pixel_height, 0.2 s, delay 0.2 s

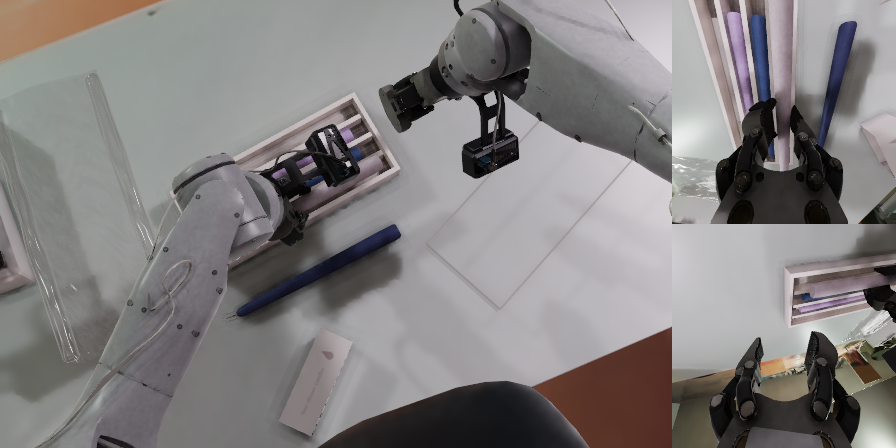R 94 1166 401, -34 94 1, -83 -30 -47, 61. L -53 1226 281, 27 94 23, 49 7 -87, 17. Camera 1288, 0 98 21, 100 0 0

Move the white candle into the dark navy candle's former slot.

R411104123500500500499 L299206055497500505483
